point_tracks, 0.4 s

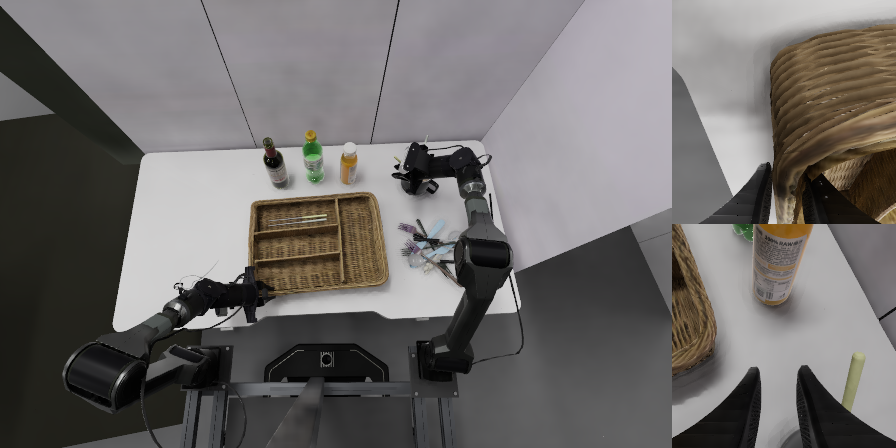R 181 -153 978, -62 -4 78, 30 -93 20, 19. L -187 194 934, 52 14 84, -9 -97 22, 17. Camera 1012, 1 -35 -94
0: (432.4, 167.8, 0.884)
1: (395.9, 177.7, 0.974)
2: (399.5, 165.6, 0.982)
10: (236.1, 295.0, 0.833)
11: (268.8, 286.6, 0.938)
12: (269.4, 300.1, 0.930)

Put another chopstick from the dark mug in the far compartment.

0: (447.1, 165.1, 0.886)
1: (408.5, 173.2, 0.974)
2: (412.7, 161.1, 0.981)
10: (236.1, 295.0, 0.833)
11: (268.9, 288.3, 0.937)
12: (269.3, 298.3, 0.931)
